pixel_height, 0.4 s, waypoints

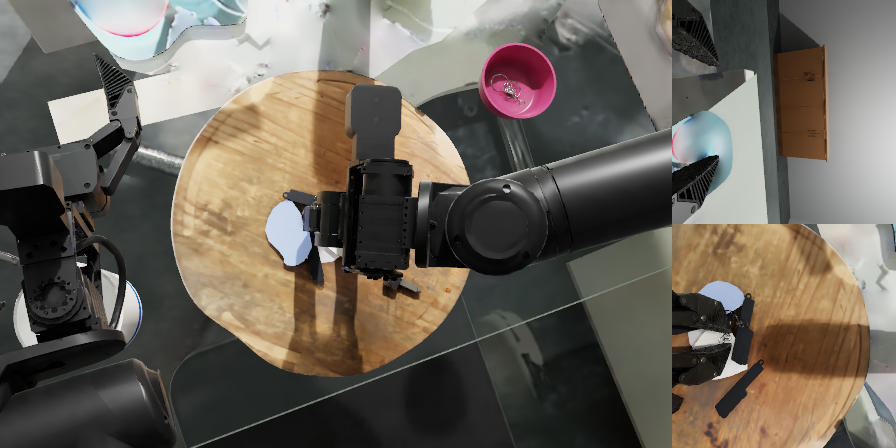R 118 826 109, -4 99 13, 100 5 -3, 13. L -177 648 238, -21 24 95, 98 1 21, 95. Camera 867, 15 98 12, 99 -15 0

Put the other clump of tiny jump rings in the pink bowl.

R341217070500499499490
